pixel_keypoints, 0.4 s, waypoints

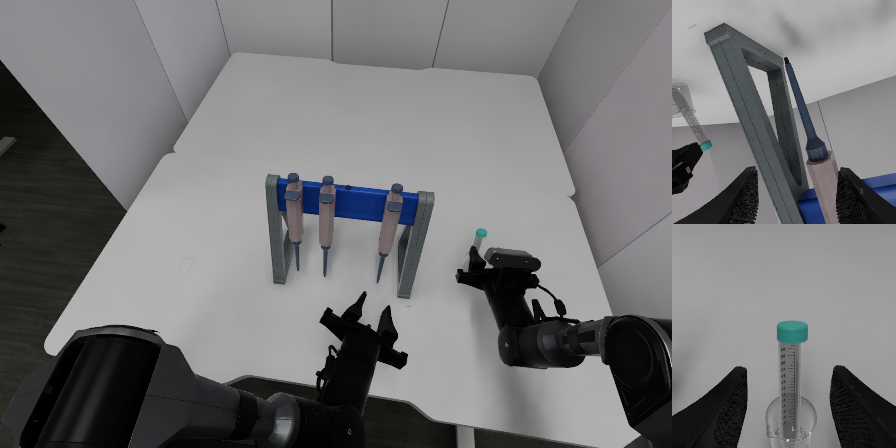R 307 61 686, 8 -58 81, 100 8 -4, 45. L 64 143 578, 31 -50 81, -86 -51 1, 41. Camera 710, 0 -58 -82

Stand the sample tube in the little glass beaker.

R680628427642554439673558438 L518711501521609500553638501
